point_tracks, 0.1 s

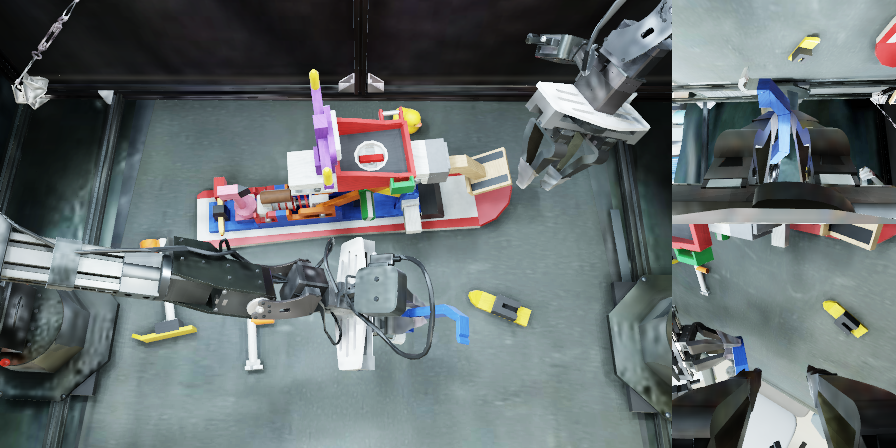R 234 -53 652, -40 64 66, 88 6 47, 31. L 101 111 698, 87 18 46, 3 -95 32, 10. Camera 849, -4 -35 -94
0: (610.5, 98.4, 0.572)
1: (520.6, 176.8, 0.640)
2: (551.6, 181.2, 0.663)
10: (333.5, 301.4, 0.643)
11: (416.7, 301.0, 0.703)
12: (417.1, 325.0, 0.694)

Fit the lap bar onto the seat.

0: (603.9, 101.8, 0.575)
1: (514.6, 180.4, 0.639)
2: (545.5, 187.3, 0.661)
10: (330.2, 303.4, 0.642)
11: (415.8, 302.0, 0.698)
12: (417.1, 317.9, 0.691)
